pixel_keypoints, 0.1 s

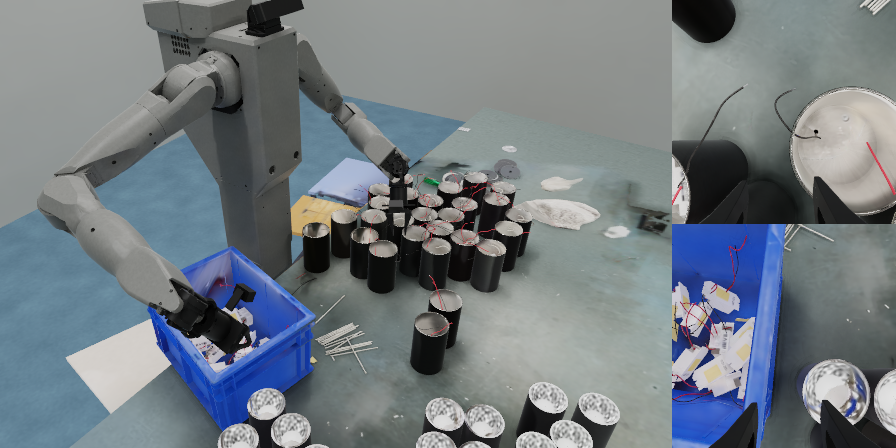R -211 258 1192, 37 44 82, 75 38 -54, 35. L 205 26 1736, 2 100 3, -98 1 20, 36. Camera 1212, 0 -83 -56

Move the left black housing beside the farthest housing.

R374652491396663493414684490 L566463489554516499573520494
